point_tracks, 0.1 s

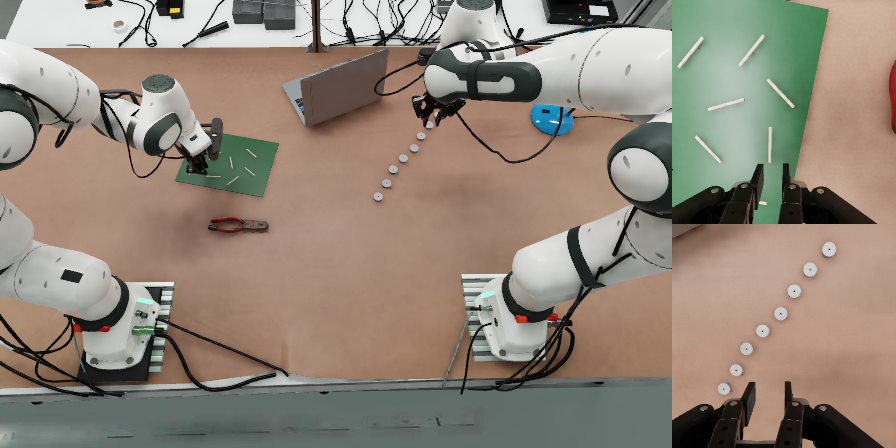R 261 -280 1046, 0 41 91, 100 -3 2, 31. L -408 -170 1173, -1 42 91, -2 91 -42, 21. Camera 1076, 2 -40 -91
0: (442.6, 89.6, 0.936)
1: (422.0, 121.8, 1.045)
2: (440.6, 121.3, 1.046)
10: (190.2, 144.8, 1.064)
11: (202.2, 174.3, 1.165)
12: (204.4, 162.9, 1.182)

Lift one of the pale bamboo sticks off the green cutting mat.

0: (438.3, 93.8, 0.944)
1: (417.8, 125.0, 1.053)
2: (436.4, 125.0, 1.054)
10: (192.1, 145.7, 1.074)
11: (203.6, 174.4, 1.175)
12: (205.9, 163.2, 1.192)
